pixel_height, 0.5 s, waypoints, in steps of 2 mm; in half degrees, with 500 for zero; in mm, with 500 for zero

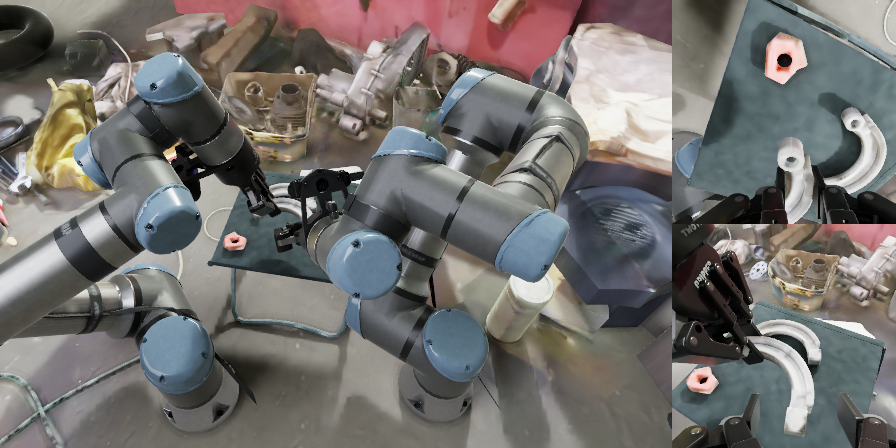R -34 618 497, -24 66 72, 95 0 32, 65. L -106 644 558, 36 93 10, -28 0 96, 24. Camera 971, 1 78 63, 100 -2 0

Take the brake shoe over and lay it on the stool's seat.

R307219165500500500481 L272206164500500500476
